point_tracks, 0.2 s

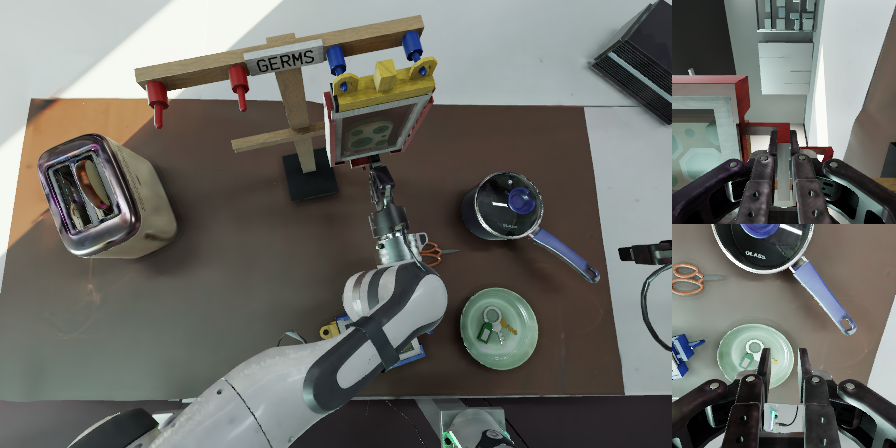R 476 47 446, -2 15 99, 100 -8 3, 23. L 78 -137 590, -22 -97 14, -2 14 99, 12. Camera 763, 2 -15 -99
0: (747.2, 248.9, 0.328)
1: (623.4, 254.8, 0.446)
2: (649.9, 252.6, 0.447)
10: (387.0, 213.5, 0.574)
11: (372.0, 161.2, 0.606)
12: (374.3, 155.4, 0.574)

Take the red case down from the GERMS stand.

0: (747.1, 248.9, 0.328)
1: (623.3, 254.8, 0.446)
2: (649.8, 252.6, 0.447)
10: (388.5, 222.3, 0.571)
11: (373.0, 168.5, 0.597)
12: (374.5, 165.1, 0.578)
